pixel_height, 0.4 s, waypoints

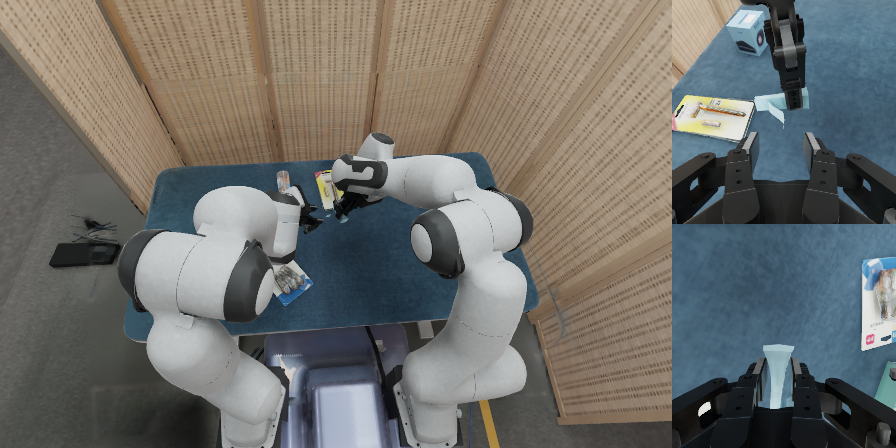R 49 1012 649, -30 94 -17, -78 -35 -52, 21. L -42 964 613, 58 71 40, 42 16 -89, 40. Camera 1140, 2 86 52, 100 -3 0

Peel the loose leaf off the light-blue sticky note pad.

R342214126500500500479 L315215176500500500500
